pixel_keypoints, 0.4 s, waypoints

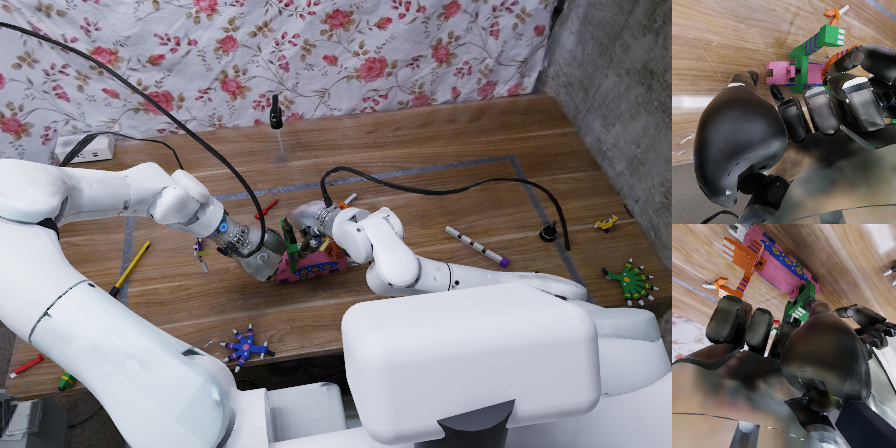R -85 53 1124, -31 65 69, 25 76 -60, 17, tips 3 -158 236, 4 -184 238, 9 -149 145, 31 -152 139, 49 -153 126. L -170 78 1141, -16 5 99, 94 30 14, 21, tips -31 155 225, -30 185 222, -17 158 128, 3 162 122, 21 171 111. Camera 1060, 0 -62 -78

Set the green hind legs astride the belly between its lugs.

R477482504460533499462544507 L422557500431560500410549500t500501500
